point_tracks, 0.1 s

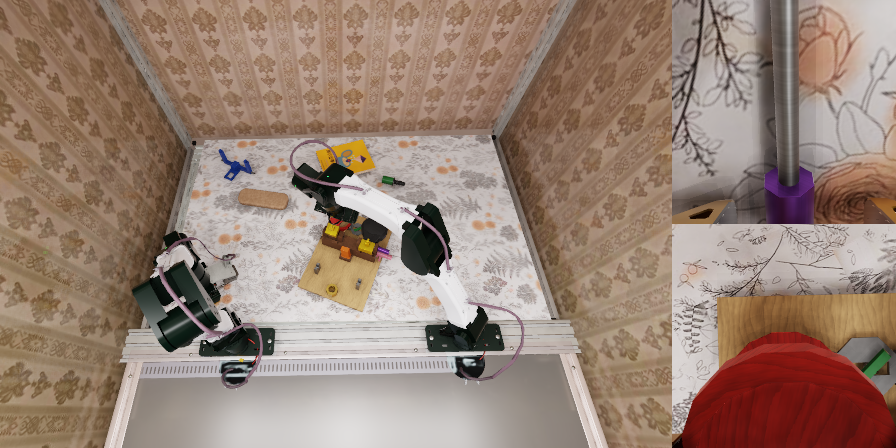R 12 -42 979, 17 13 98, 93 30 -20, 67. L -373 203 979, -2 54 84, 55 70 -44, 42. Camera 958, -3 -49 -87
0: (332.6, 202.0, 0.862)
1: (326.3, 205.4, 0.988)
2: (354.1, 214.2, 0.970)
10: (195.3, 276.2, 0.878)
11: (213.2, 301.5, 0.965)
12: (205.1, 284.7, 0.992)

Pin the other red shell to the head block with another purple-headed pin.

0: (332.6, 201.6, 0.859)
1: (332.3, 206.8, 0.981)
2: (347.3, 211.7, 0.972)
10: (195.1, 275.8, 0.878)
11: (213.0, 300.6, 0.967)
12: (204.8, 283.6, 0.994)
